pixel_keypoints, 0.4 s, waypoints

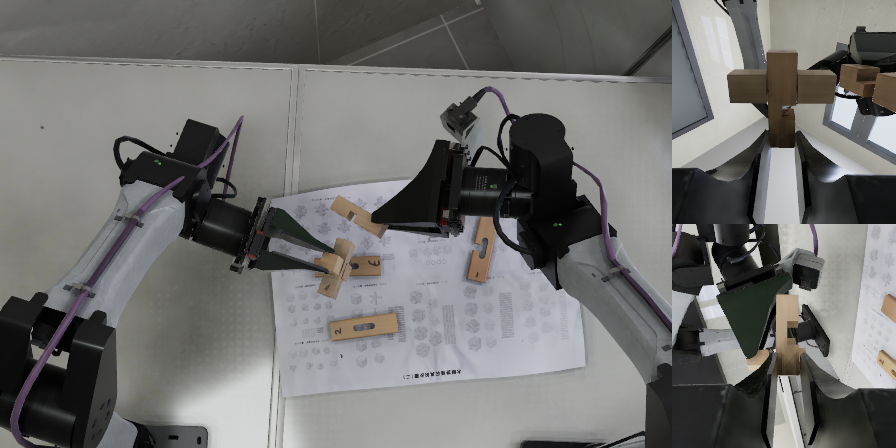R 59 -11 874, -95 -7 29, 27 26 93, 19. L -19 40 839, 92 35 15, 33 -93 16, 19. Camera 1028, 0 -17 -99

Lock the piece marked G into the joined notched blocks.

R651502492546494497548500477 L385497500486540498481564502
